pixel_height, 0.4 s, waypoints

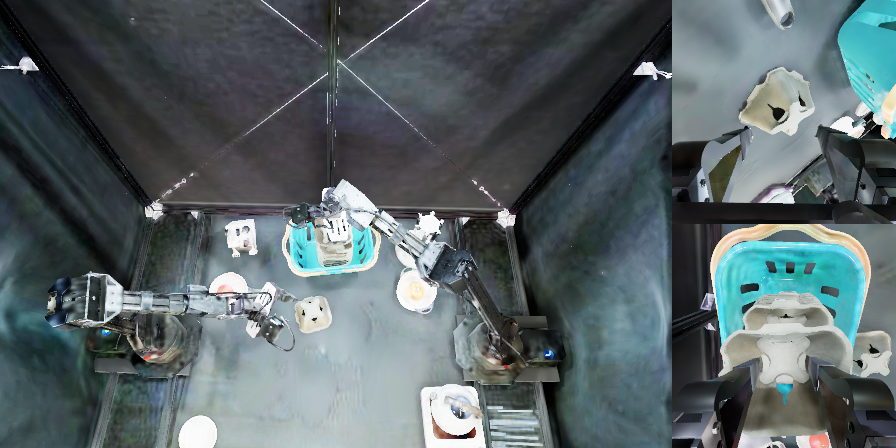R 16 1049 501, -5 100 4, 13 4 -99, 45. L -107 1167 303, 70 70 13, 41 -54 74, 60. Camera 1254, 2 90 44, 100 -2 0

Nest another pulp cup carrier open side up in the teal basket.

R334229208500500500516 L289310087500500500501
